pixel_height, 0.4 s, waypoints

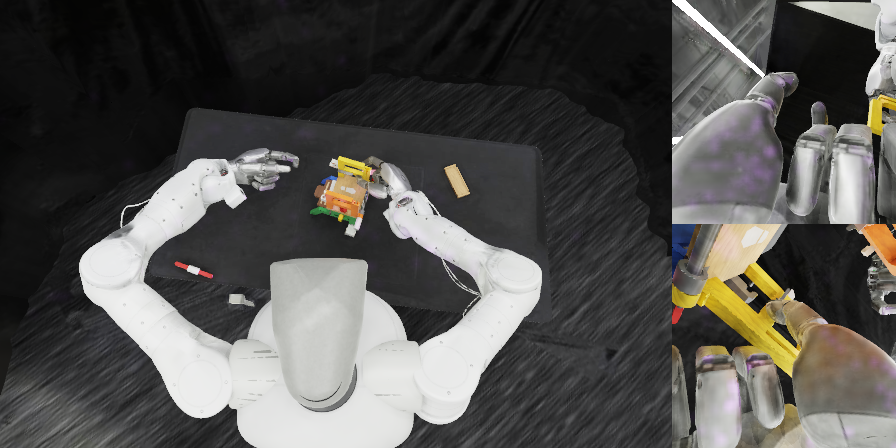R 57 1122 503, -83 47 31, -37 -3 -93, 9, tips -39 -87 194, -40 -102 194, -24 -78 98, -3 -82 92, 18 -87 80. L -121 955 445, 92 -24 -31, 38 71 59, 30, tips -45 74 197, -44 111 197, -25 75 101, -5 78 96, 15 80 86. Camera 1288, -1 96 30, 100 1 0

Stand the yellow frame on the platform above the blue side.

R358173166500500500507t498503502i500499501r500500500 L291167334500499501503t500500500i500499500l500500500
